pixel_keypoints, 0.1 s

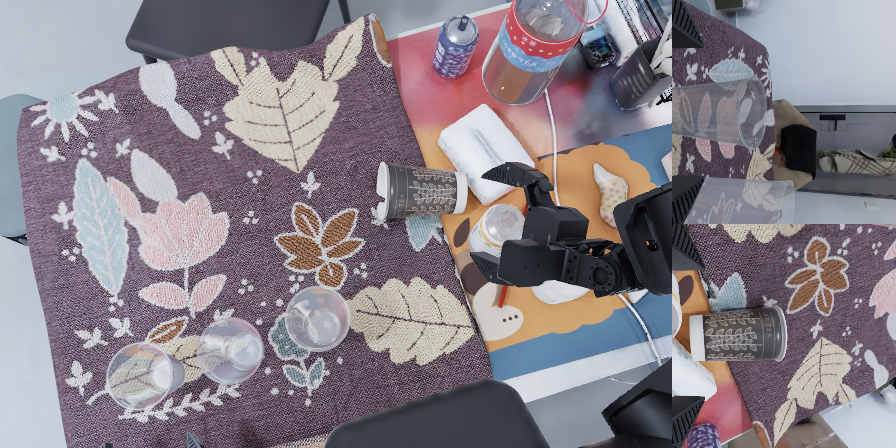R 202 -16 924, -49 -24 83, 10 -97 -23, 108. L -255 275 868, -12 -91 39, 99 -13 1, 108. Camera 1030, 0 -25 -97

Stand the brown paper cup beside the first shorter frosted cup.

R659483504610525511612402518 L315899500359791500270809500
